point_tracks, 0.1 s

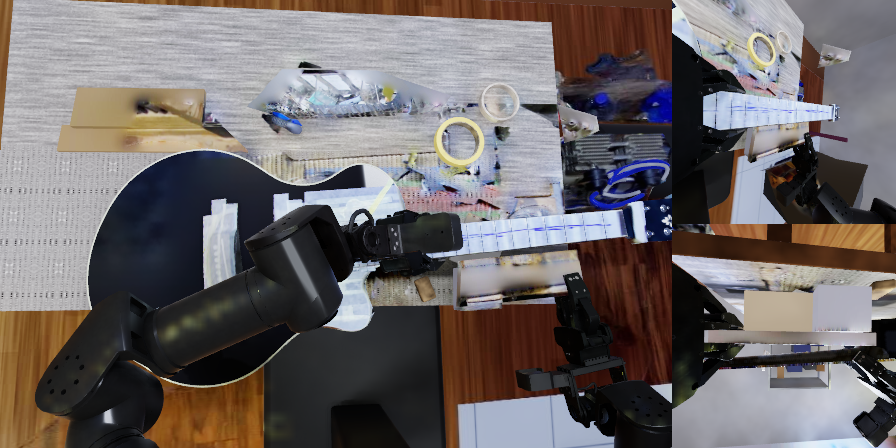R 411 100 813, -18 -97 13, 9 -15 -98, 18. L 160 31 757, 70 2 72, 10 99 -12, 53. Camera 869, 9 -13 -99
0: (585.8, 349.3, 0.797)
1: (562.4, 281.1, 0.832)
2: (575.1, 280.5, 0.795)
10: (388.5, 243.5, 0.671)
11: (436.1, 264.7, 0.753)
12: (430.4, 220.9, 0.762)

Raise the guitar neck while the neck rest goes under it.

0: (577.2, 327.9, 0.808)
1: (558.0, 260.8, 0.832)
2: (564.5, 260.2, 0.812)
10: (388.5, 243.5, 0.671)
11: (434.5, 252.1, 0.755)
12: (432.0, 233.3, 0.759)
